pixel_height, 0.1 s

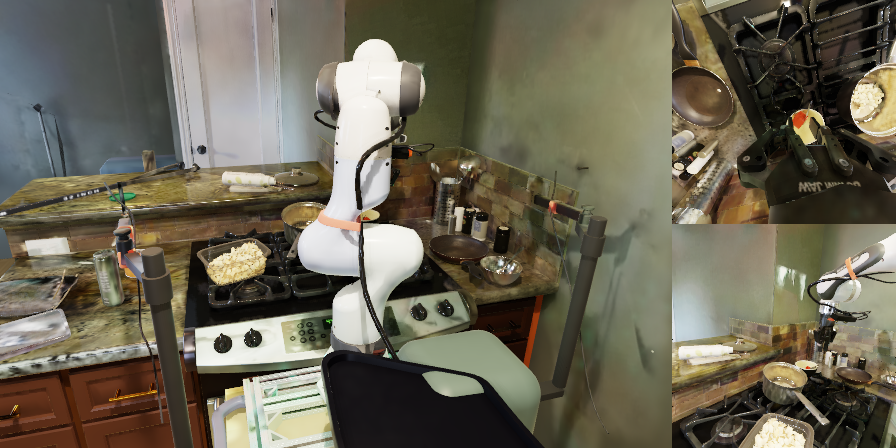R 137 435 1383, -7 100 1, -100 -7 3, 34. Camera 653, 0 37 93, 100 0 0

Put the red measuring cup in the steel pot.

R372193217500496502499
